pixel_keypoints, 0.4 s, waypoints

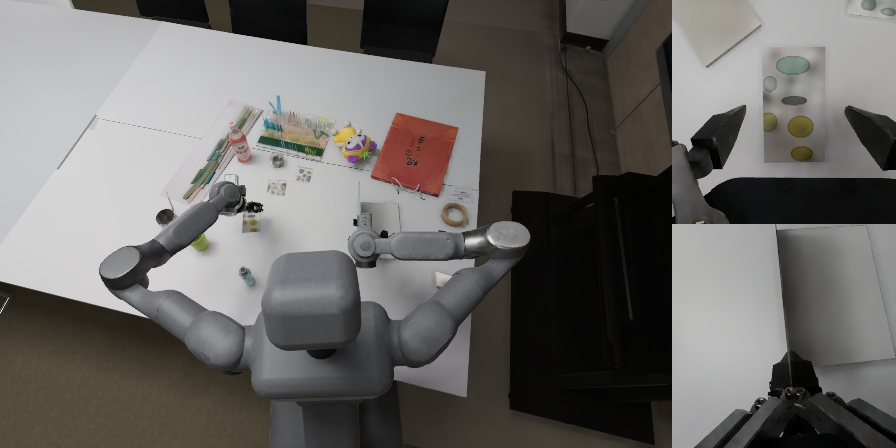R 85 61 1259, 2 1 100, 100 -1 -2, 1. L -346 -46 1420, 0 13 99, 100 -6 1, 87. Camera 1278, -2 -47 -88

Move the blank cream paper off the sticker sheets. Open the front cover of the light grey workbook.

R513526513508525511511524512 L405474500428481500398484500
